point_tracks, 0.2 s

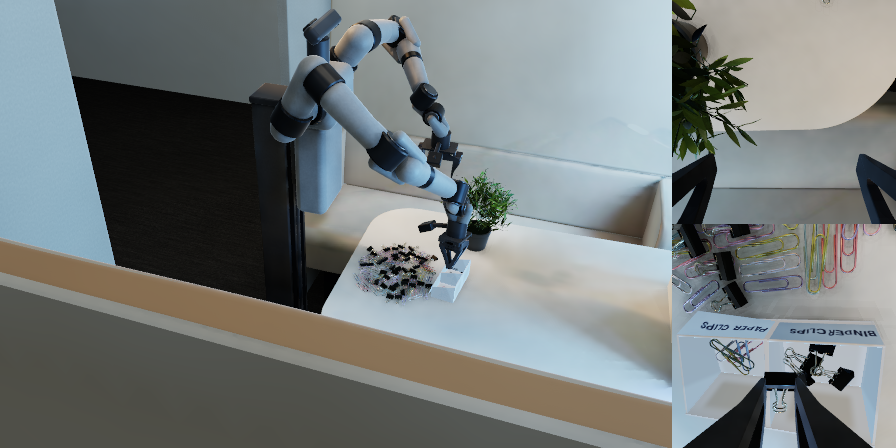R 330 112 1926, -9 92 37, 51 -28 82, 18. L 310 -163 2052, -1 81 59, -95 -19 24, 89. Base. Camera 1248, 0 -83 -56
0: (457.2, 224.4, 1.882)
1: (448.2, 265.0, 1.911)
2: (453.0, 260.8, 1.942)
10: (441.1, 136.5, 1.981)
11: (419.6, 168.0, 2.065)
12: (454.7, 174.1, 2.038)
base: (0.000, 0.000, 0.000)

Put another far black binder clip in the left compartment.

0: (457.4, 222.9, 1.887)
1: (449.0, 263.3, 1.918)
2: (453.1, 259.5, 1.945)
10: (441.1, 136.5, 1.981)
11: (419.5, 168.1, 2.065)
12: (454.7, 174.2, 2.039)
